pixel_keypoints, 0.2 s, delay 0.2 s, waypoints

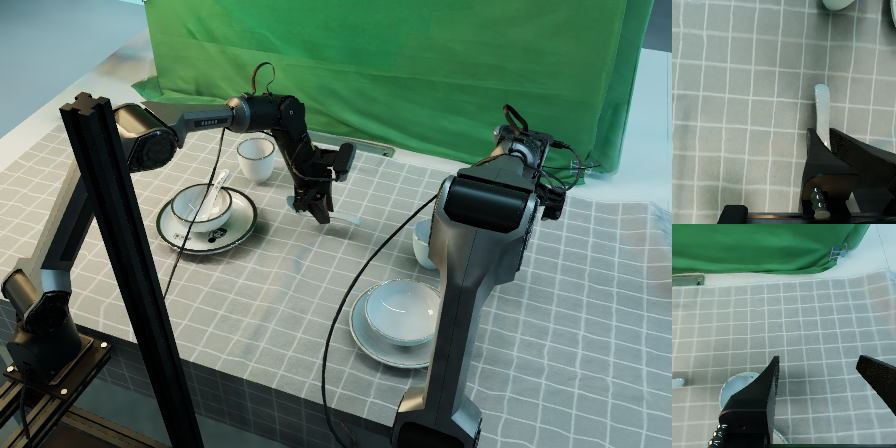R 295 -33 1086, 21 30 93, 92 26 -29, 99. L -20 -20 1204, 33 76 57, -27 65 -71, 19. Camera 838, 0 -74 -67

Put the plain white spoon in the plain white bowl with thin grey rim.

R680432500640457501714485499 L465400496487484501490474490
